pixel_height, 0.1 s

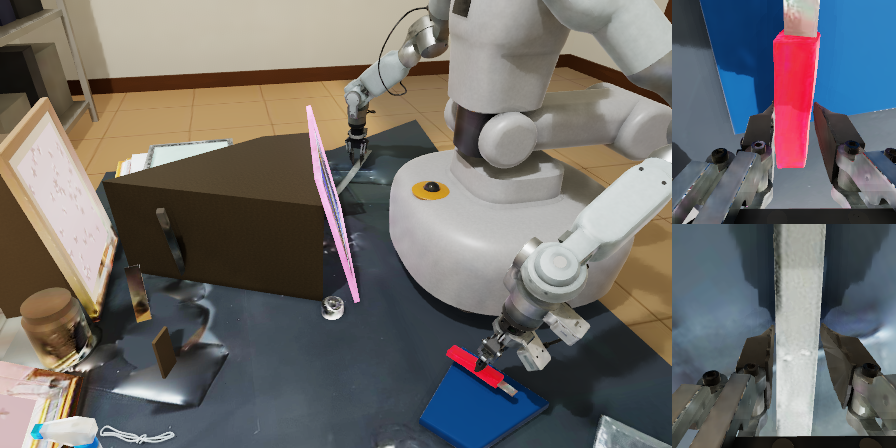R 85 799 1700, 2 100 7, 94 0 -34, 30. L 295 742 626, -18 96 19, -74 -1 -67, 25. Camera 818, 0 54 84, 100 0 0

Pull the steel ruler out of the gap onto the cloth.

R361164018499505500470 L485369068500499500475
